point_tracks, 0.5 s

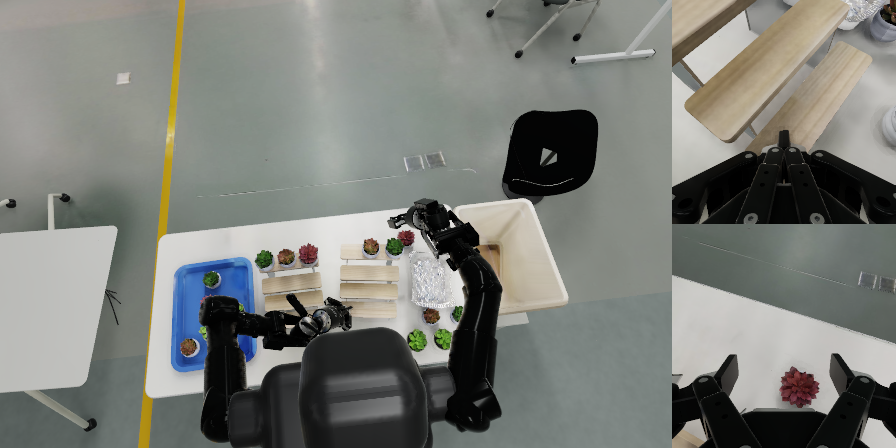R 227 -31 1266, -21 -8 97, 91 -38 16, 82. L 44 294 1280, 53 -3 85, 59 73 -35, 0. Camera 1356, -1 -41 -91
0: (417.0, 217.0, 1.149)
1: (389.0, 220.5, 1.258)
2: (415.3, 209.2, 1.275)
10: (329.8, 317.4, 1.179)
11: (350.6, 311.3, 1.276)
12: (347.1, 306.7, 1.283)

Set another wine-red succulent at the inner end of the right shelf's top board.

0: (418.6, 233.0, 1.224)
1: (394.1, 224.2, 1.334)
2: (421.6, 219.6, 1.340)
10: (329.9, 317.4, 1.178)
11: (350.7, 311.4, 1.276)
12: (347.2, 306.7, 1.283)
